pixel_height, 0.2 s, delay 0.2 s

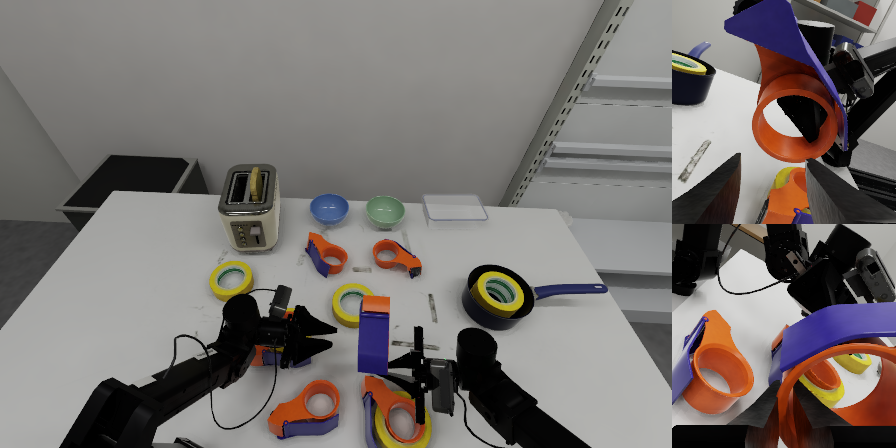R 98 654 236, -98 16 13, 4 -49 87, 6. L -3 639 294, 100 1 -8, -7 -38 -92, 38. Camera 802, 1 72 70, 100 -2 0

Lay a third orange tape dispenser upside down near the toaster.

R376369164510493514494 L329336164502498499499
